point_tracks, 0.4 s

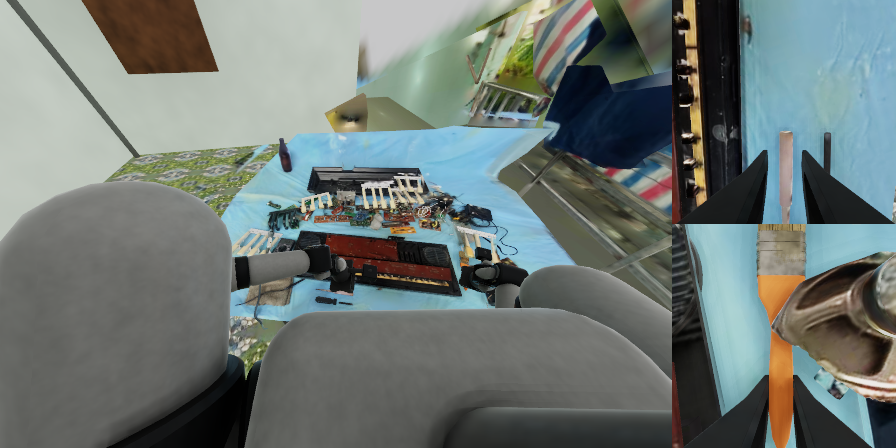R 484 209 697, 19 30 94, 92 27 -27, 16. L 48 215 637, 35 68 64, -14 72 -68, 24. Base. Camera 662, 0 -69 -72
0: (484.1, 279.6, 0.585)
1: (461.1, 278.6, 0.702)
2: (471.8, 281.9, 0.692)
10: (338.2, 268.9, 0.559)
11: (349.7, 293.9, 0.622)
12: (350.8, 281.6, 0.652)
base: (0.000, 0.000, 0.000)

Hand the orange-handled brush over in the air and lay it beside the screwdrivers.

0: (484.6, 279.0, 0.581)
1: (461.6, 278.7, 0.697)
2: (467.5, 280.0, 0.693)
10: (338.2, 268.9, 0.559)
11: (349.7, 294.0, 0.622)
12: (350.9, 281.5, 0.652)
base: (0.000, 0.000, 0.001)
